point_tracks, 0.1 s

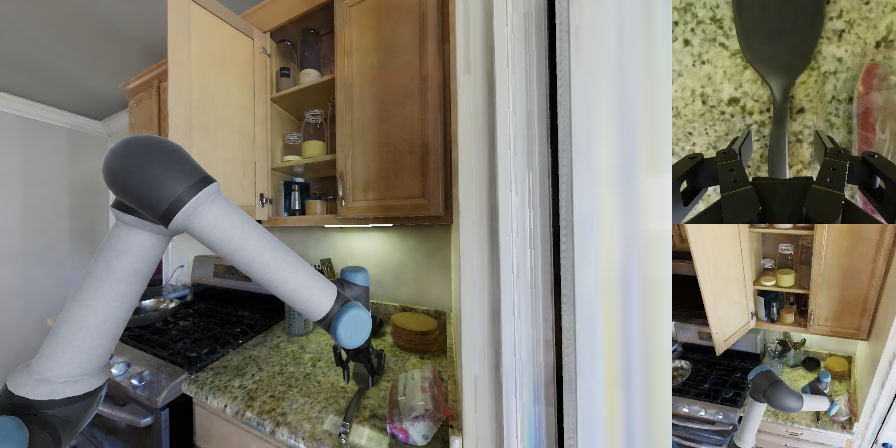R 62 418 598, 4 100 7, 94 -2 -35, 55. Camera 476, -2 -100 0
0: (357.2, 336.2, 0.590)
1: (345.6, 375.9, 0.611)
2: (372.7, 382.2, 0.585)

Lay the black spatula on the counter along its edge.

0: (357.5, 339.7, 0.597)
1: (347.5, 381.0, 0.610)
2: (369.8, 386.3, 0.589)
